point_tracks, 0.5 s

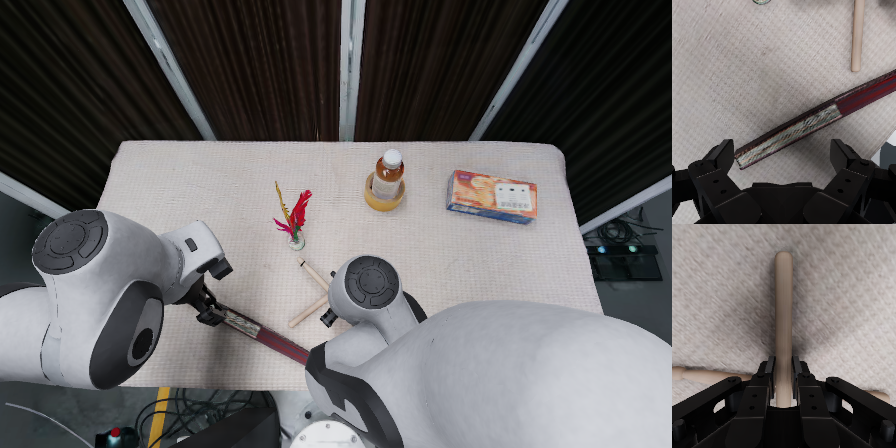R 15 170 742, -9 30 95, -70 66 -27, 14. L -233 124 635, 6 33 94, 60 75 -30, 85. Camera 788, 1 -37 -93
0: (350.1, 297.3, 0.628)
1: (348.3, 296.9, 0.746)
2: (337.4, 308.2, 0.737)
10: (177.9, 279.2, 0.522)
11: (223.9, 314.2, 0.619)
12: (196.2, 268.6, 0.650)

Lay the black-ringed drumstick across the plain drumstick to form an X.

0: (349.8, 296.9, 0.628)
1: (351.9, 292.2, 0.751)
2: (332.9, 312.3, 0.734)
